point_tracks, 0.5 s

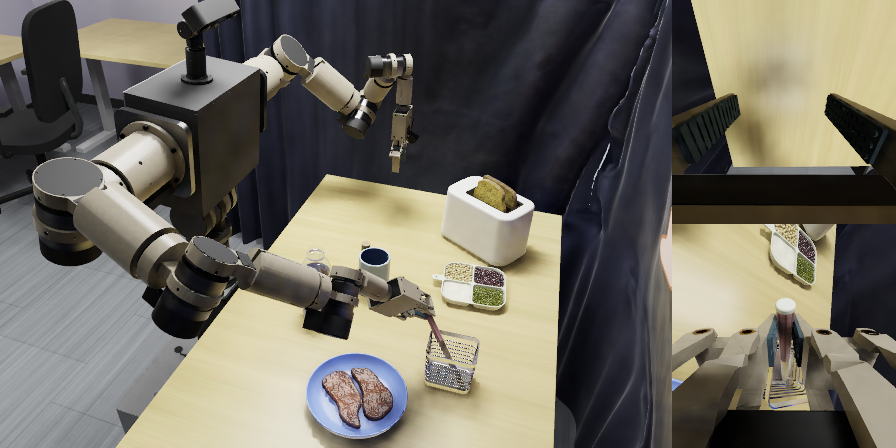R 197 193 1183, 58 33 75, 80 -41 -43, 12. L 192 -178 1665, -1 84 54, -32 51 -80, 76. Camera 968, 0 -83 -56
0: (399.6, 299.9, 1.093)
1: (420.0, 315.0, 1.190)
2: (433.0, 310.0, 1.176)
10: (401.4, 129.4, 1.600)
11: (394.9, 172.7, 1.627)
12: (402.1, 159.4, 1.703)

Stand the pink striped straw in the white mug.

0: (397.4, 285.7, 1.083)
1: (419.8, 301.6, 1.177)
2: (429.7, 297.5, 1.167)
